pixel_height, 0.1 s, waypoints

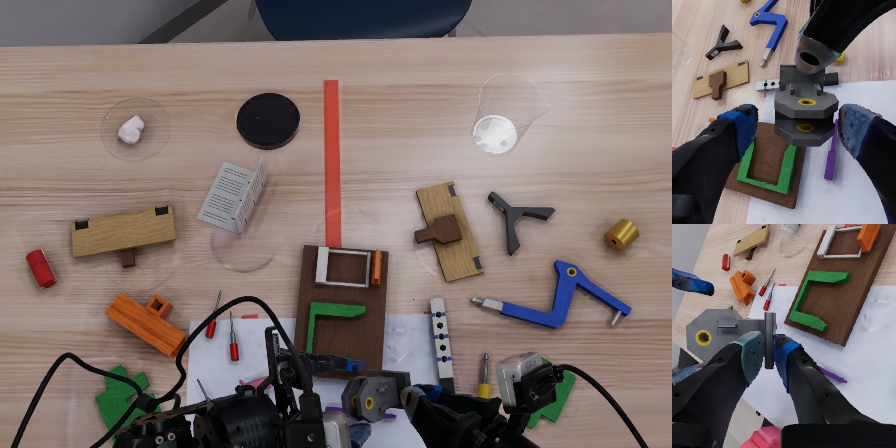R 72 680 68, -70 40 59, 66 67 33, 6. L 23 661 63, 83 48 29, 13 35 -93, 51. Camera 814, 0 94 33, 100 0 0

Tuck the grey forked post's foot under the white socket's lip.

R411393135500500502494 L335405163498495497501
